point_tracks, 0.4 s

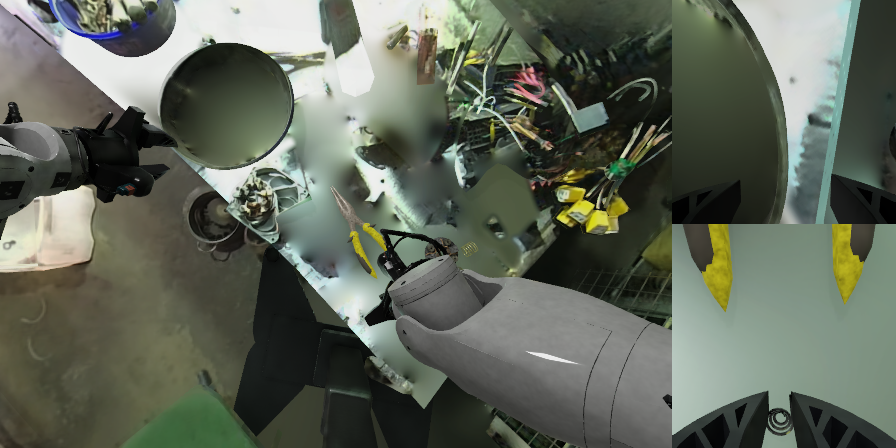R 116 131 593, 1 13 99, 87 -49 6, 11. L -286 -114 551, 26 -21 94, -52 79 32, 51. Camera 621, -1 -14 -99
0: (415.6, 303.7, 0.474)
1: (392.7, 300.8, 0.592)
2: (407.4, 292.1, 0.594)
10: (98.9, 157.8, 0.438)
11: (158.7, 173.9, 0.562)
12: (173.5, 137.6, 0.540)

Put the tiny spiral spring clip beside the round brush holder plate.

0: (419.6, 303.5, 0.454)
1: (396.5, 299.6, 0.572)
2: (408.8, 292.3, 0.573)
10: (99.0, 157.8, 0.438)
11: (158.6, 174.2, 0.562)
12: (173.6, 137.3, 0.539)
